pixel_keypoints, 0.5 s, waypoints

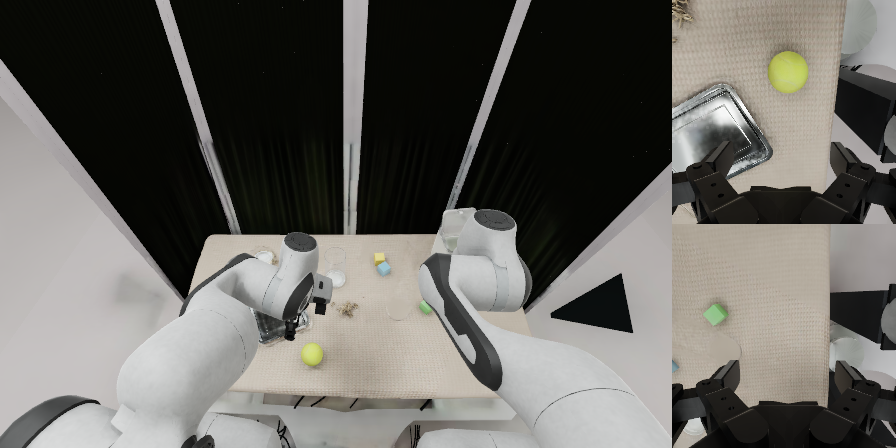R 284 217 828, 0 69 72, -6 72 -69, 85. L -119 272 916, -14 72 68, -6 68 -73, 85. Camera 1057, -1 -67 -74

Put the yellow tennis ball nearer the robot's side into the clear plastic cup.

L488638573479699559482650559
